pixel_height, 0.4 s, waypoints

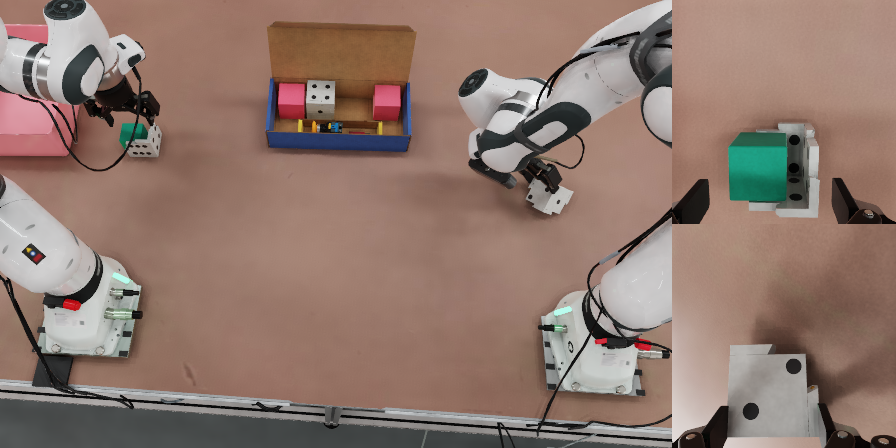R 493 1118 583, 62 75 -23, -45 57 69, 68. L -449 1077 709, 1 100 0, 100 -1 1, 89. Camera 1166, 1 92 39, 100 -2 0

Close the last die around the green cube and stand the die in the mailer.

R543184048500500500460 L137132057499502501501
